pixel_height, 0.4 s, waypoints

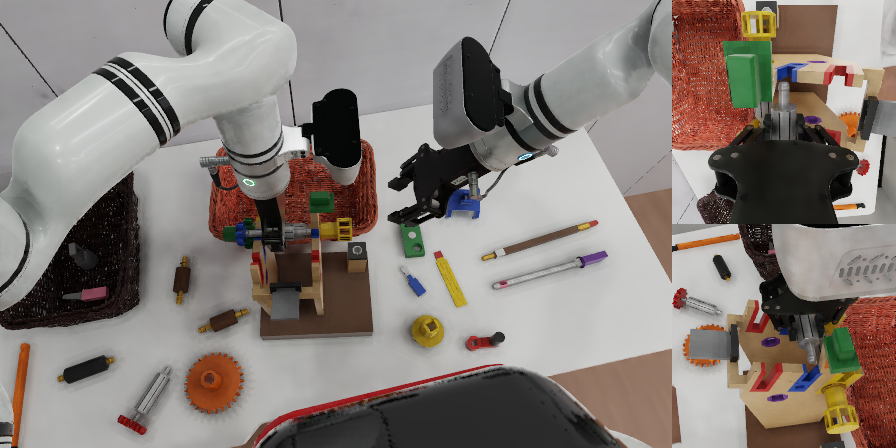R 81 495 284, -53 85 4, 6 -1 100, 41. L -78 560 270, 0 100 1, 4 1 -100, 24. Camera 792, 0 89 45, 100 0 0

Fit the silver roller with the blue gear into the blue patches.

R402198297500500500499 L280242212499502500496
